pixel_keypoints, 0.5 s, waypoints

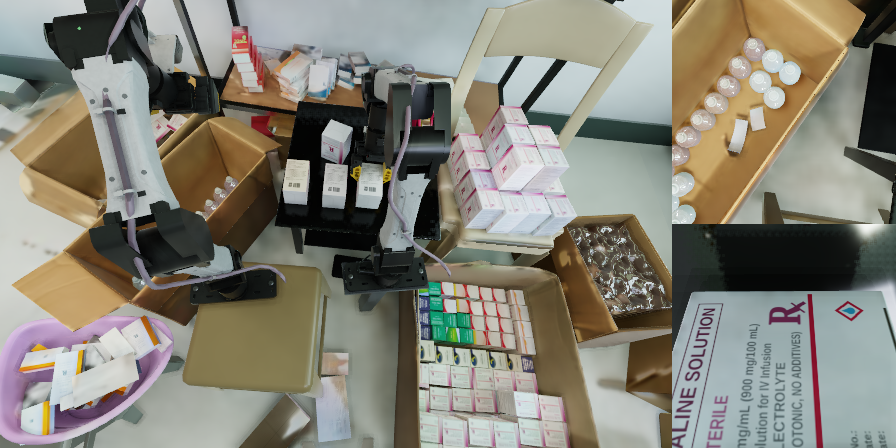R 90 -121 846, -9 78 62, 99 10 2, 54. L -294 -224 611, -6 -7 100, 100 -7 6, 94. Camera 790, 4 -41 -91

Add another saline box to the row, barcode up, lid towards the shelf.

R542367502528431504541432503 L314289500
